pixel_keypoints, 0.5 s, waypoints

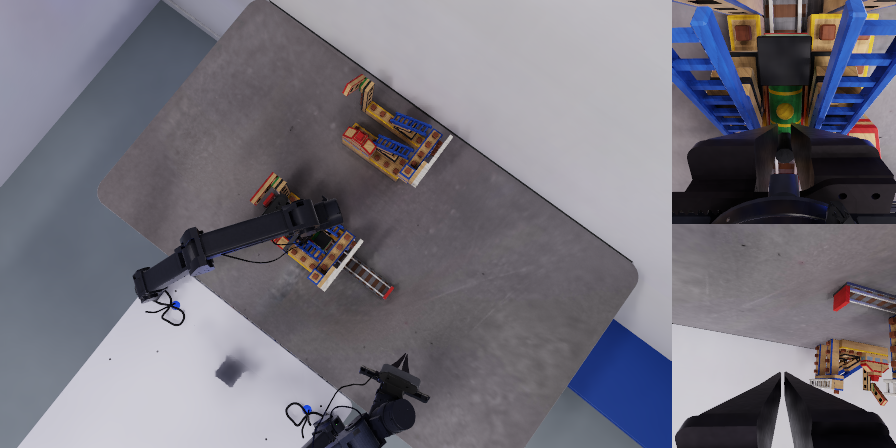R 165 325 1312, 40 -63 66, -91 -38 18, 2. L -79 7 1439, -3 6 100, -62 78 -7, 8. Camera 1526, -1 -13 -99

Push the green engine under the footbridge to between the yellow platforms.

R551763499571702499565698498 L466498502463503502468495501
